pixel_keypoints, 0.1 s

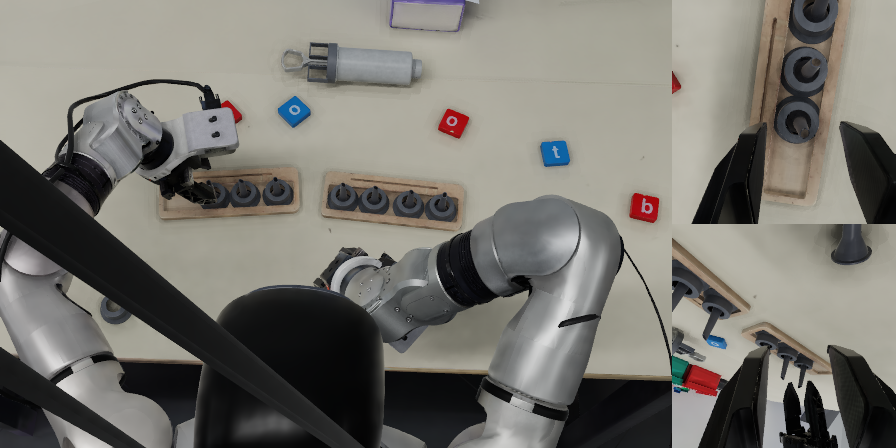R -3 51 936, -28 -14 95, -65 76 -8, 34. L -155 -52 1007, 42 30 85, 20 89 -41, 42. Camera 955, 0 -40 -91

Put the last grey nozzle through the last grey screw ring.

R529600507513560511487612507 L296388479362486479357412482
